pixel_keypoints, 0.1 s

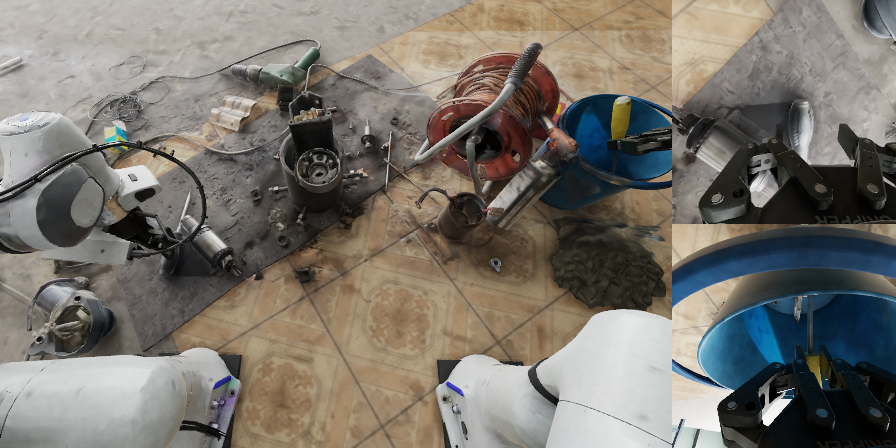R 586 -167 640, -16 -16 97, -95 31 -11, 21. L -390 66 669, 0 57 82, -100 -7 5, 64. Camera 705, -1 -38 -92

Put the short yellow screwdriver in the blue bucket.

R849372521782376514774380517 L292504515304547513340553513
